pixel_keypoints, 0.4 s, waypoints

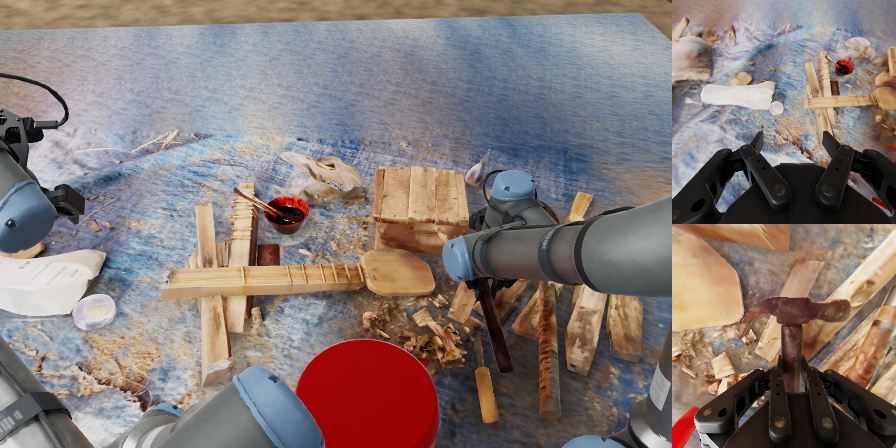R 327 154 1312, 0 73 68, 100 -3 4, 27. L -455 -6 942, -4 34 94, 100 -5 6, 88. Camera 1049, 0 -75 -66

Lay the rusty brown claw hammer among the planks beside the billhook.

R667585491651639492661639492
